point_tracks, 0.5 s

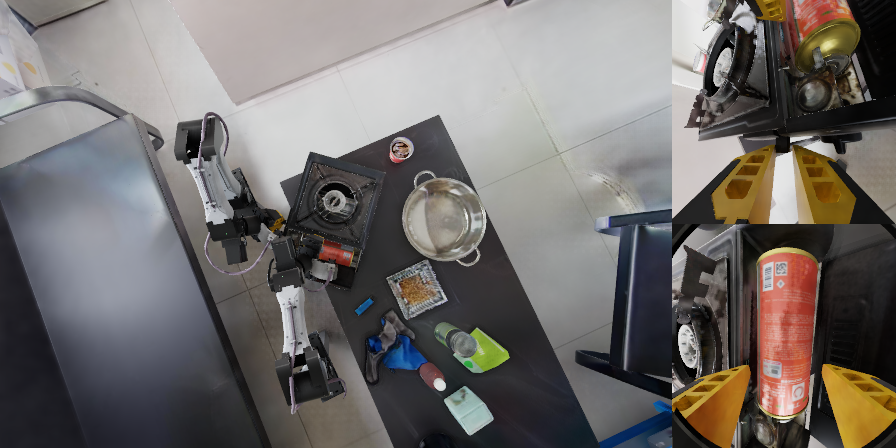R -56 92 1144, 43 -25 86, -17 92 35, 74. L -178 -8 1151, 71 -13 69, -33 81 48, 15. Camera 1217, 1 -10 -99
0: (298.5, 266.8, 1.040)
1: (320.7, 239.7, 1.127)
2: (316.2, 266.4, 1.160)
10: (246.7, 226.5, 1.068)
11: (278.6, 225.9, 1.159)
12: (281.4, 217.0, 1.143)

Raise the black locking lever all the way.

0: (302.0, 268.7, 1.058)
1: (325.1, 240.2, 1.136)
2: (320.3, 264.7, 1.178)
10: (246.7, 226.5, 1.068)
11: (278.7, 225.5, 1.159)
12: (281.2, 217.4, 1.144)
